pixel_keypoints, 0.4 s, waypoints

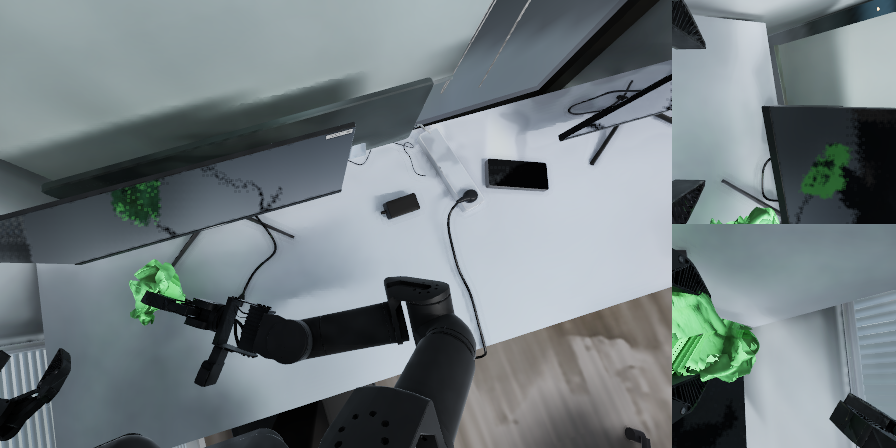R -394 160 716, -94 -20 26, -19 -31 -93, 63. L -569 230 636, -3 -69 73, 100 -3 0, 108. Camera 871, 1 -21 -98

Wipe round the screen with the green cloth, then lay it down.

R417608477383590483369582540
